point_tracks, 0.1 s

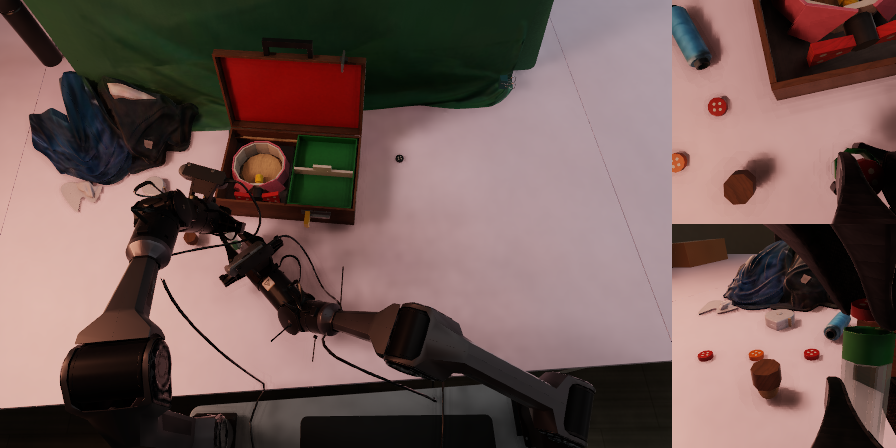R -216 28 927, -66 -64 39, 75 -57 33, 28. L -227 -10 881, 14 4 99, 95 27 -14, 18. Camera 903, -2 -42 -91
0: (266.8, 277.2, 0.880)
1: (222.9, 244.3, 0.919)
2: (241.8, 231.1, 0.935)
10: (194.4, 215.6, 0.762)
11: (230.7, 221.5, 0.878)
12: (213.1, 216.4, 0.883)

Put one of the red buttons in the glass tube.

0: (266.7, 277.2, 0.879)
1: (225.0, 242.8, 0.920)
2: (239.8, 232.4, 0.933)
10: (194.4, 215.6, 0.762)
11: (229.6, 221.2, 0.878)
12: (214.2, 216.7, 0.883)
